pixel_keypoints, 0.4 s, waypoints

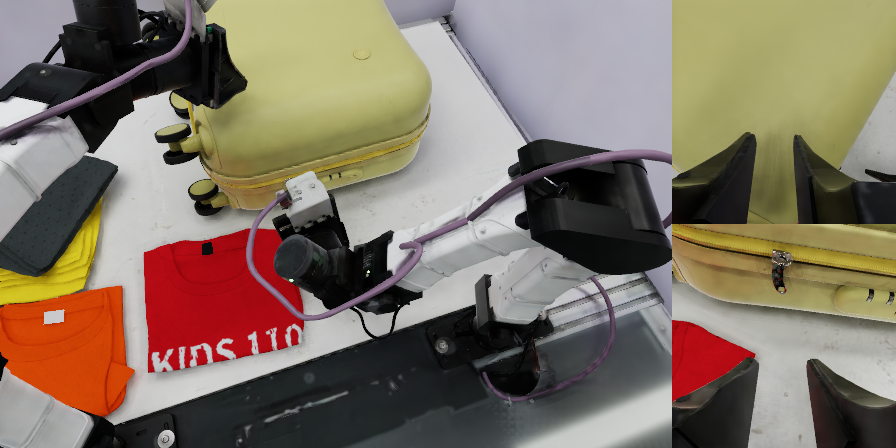R -48 -5 729, -34 -63 70, 92 -39 9, 35. L -145 -209 616, 56 -45 70, 80 50 -33, 31. Camera 719, -1 -49 -87

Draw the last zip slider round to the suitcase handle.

R488560476450483467479470472 L364263528440250527417231522
